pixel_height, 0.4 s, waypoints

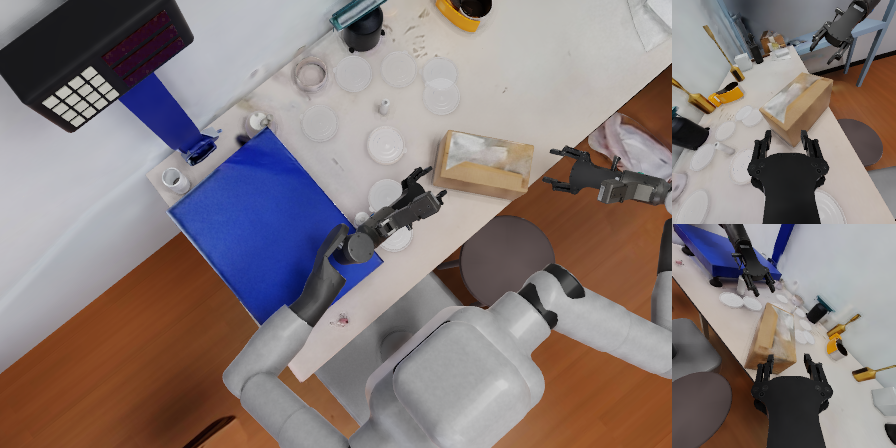R 472 1379 295, -87 35 33, 12 -50 86, 56. L 221 1406 264, 70 39 60, 54 25 -80, 55. Camera 1544, 0 99 12, 100 0 0

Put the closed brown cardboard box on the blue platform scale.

R552169147501504499499 L434182138500500500501
